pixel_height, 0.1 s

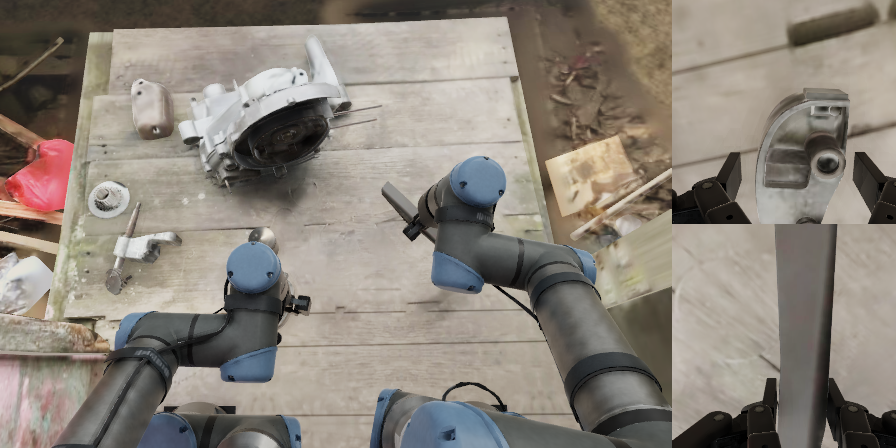R 174 910 350, -10 98 17, -72 4 -69, 33. L -118 962 183, 0 100 0, -98 0 20, 77. Camera 979, 0 94 35, 100 0 0

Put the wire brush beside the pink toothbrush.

R441229058498509504467 L278307017500500500499
